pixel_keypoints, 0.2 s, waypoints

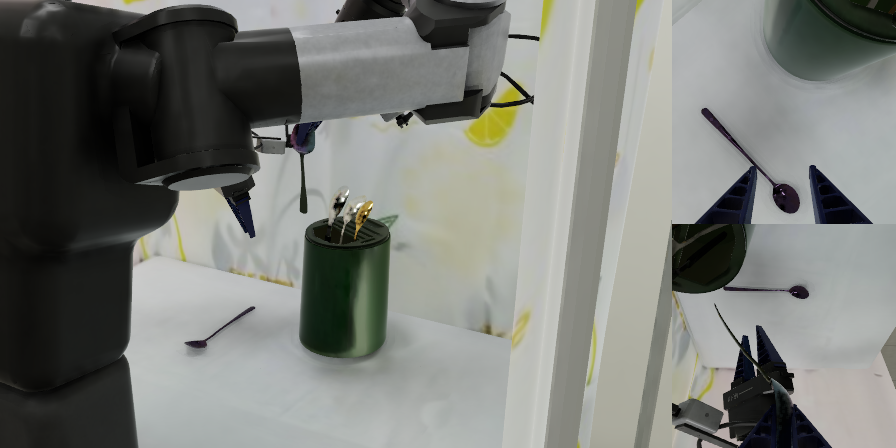R -48 -128 1088, -41 77 48, -41 32 -86, 10. L -149 9 1244, 34 87 36, 37 22 -90, 35. Camera 634, 0 -94 -34

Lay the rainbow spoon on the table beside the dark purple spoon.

R506277495471374493467380501 L389390497420491489415481495
